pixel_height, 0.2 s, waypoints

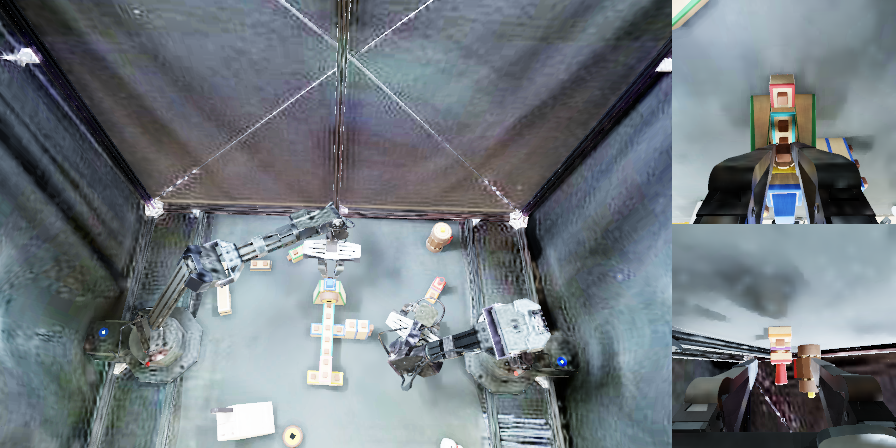R 262 1183 312, 44 52 73, -85 -2 53, 53. L 6 1126 398, -1 94 -33, 100 -1 -7, 11. Camera 1246, 2 90 44, 100 -2 0

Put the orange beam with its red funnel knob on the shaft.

R425310046501501497499 L330275120500499500489
